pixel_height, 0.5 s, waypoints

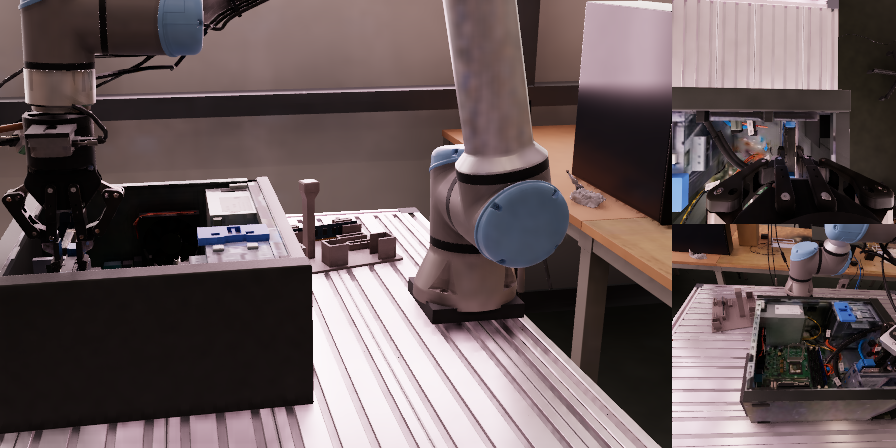R -314 323 944, -1 100 -1, -98 -1 -18, 21. Camera 486, 0 28 96, 100 0 0

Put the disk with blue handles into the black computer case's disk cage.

R072261162500500500518
